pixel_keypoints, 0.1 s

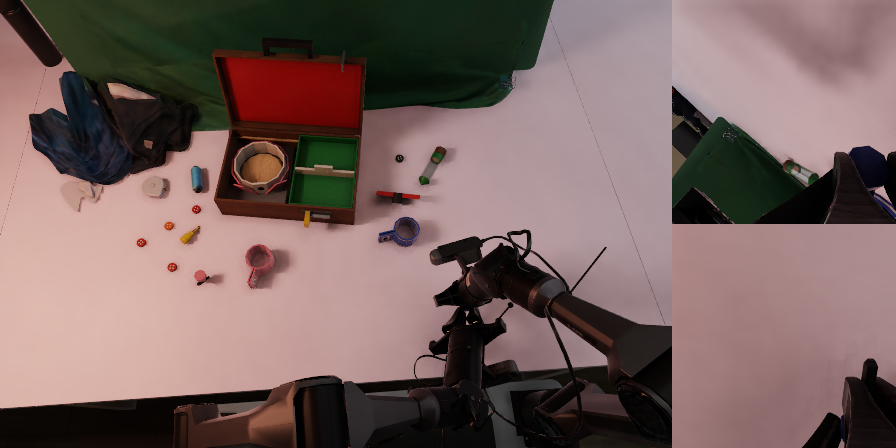R 252 142 869, 4 32 94, 96 -27 5, 6. L 255 170 856, 30 -49 82, -74 43 52, 22. Camera 903, -2 -42 -91

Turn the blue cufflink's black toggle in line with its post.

R643590500612615499644601501 L628700500623637498639628503
